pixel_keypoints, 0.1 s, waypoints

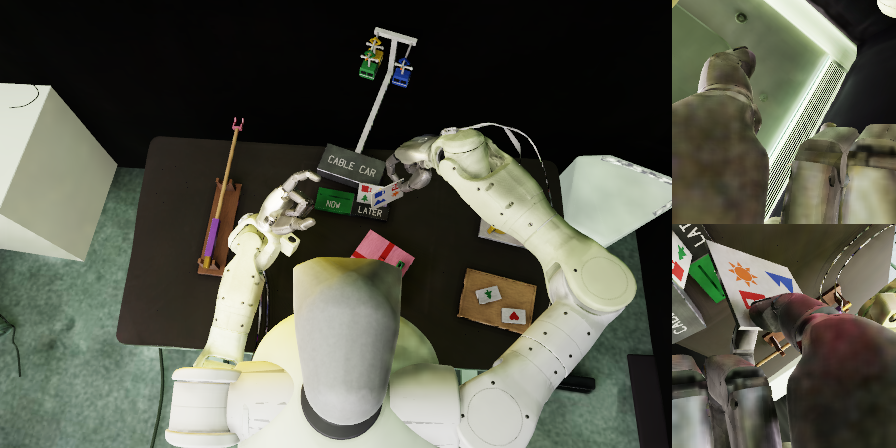R 139 -92 1153, -31 57 76, 29 82 -50, 1, tips -26 -92 191, -23 -96 191, -16 -76 100, 4 -80 92, 22 -87 79. L -42 -43 1026, 82 7 -56, 13 -99 7, 74, tips -45 64 199, -44 151 197, -12 79 98, 5 80 91, 25 86 80. Camera 1310, -1 -34 -94

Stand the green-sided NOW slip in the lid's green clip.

R581447517560490517564496521t500500500i500500500m500500500 L436464499483433499477504499t500500500i500499500
